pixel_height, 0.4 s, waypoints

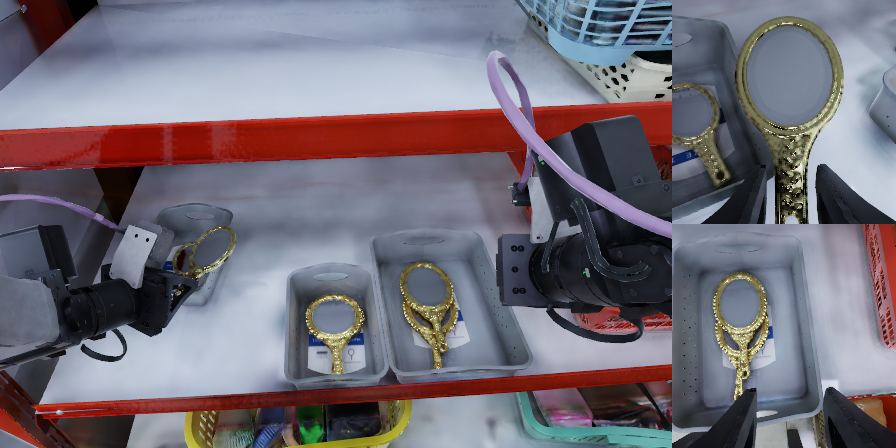R 197 367 326, 2 76 65, 100 0 -4, 34. L -226 470 408, 47 50 73, 87 -10 -49, 25. Camera 567, -1 66 75, 100 2 0

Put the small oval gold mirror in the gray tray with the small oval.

R523273201500500500501 L176262120513498504475
